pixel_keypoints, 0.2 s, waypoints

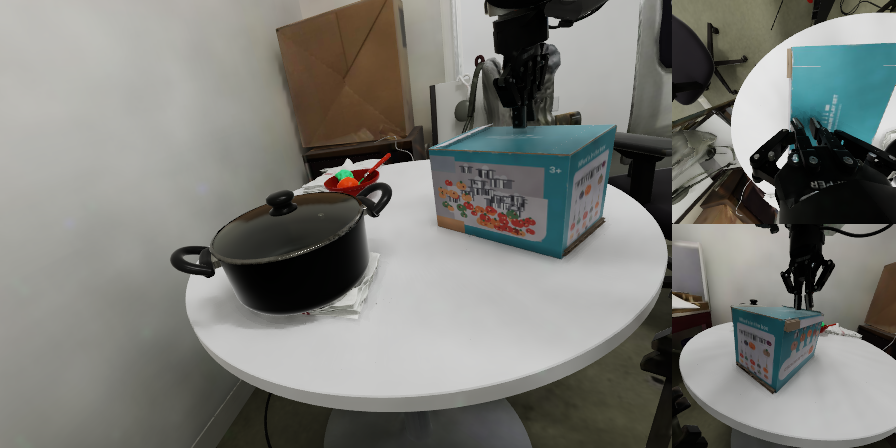R 329 -186 563, 32 83 47, -75 52 -41, 23. Camera 313, -21 -89 -40

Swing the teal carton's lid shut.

R683152440698267456676288434
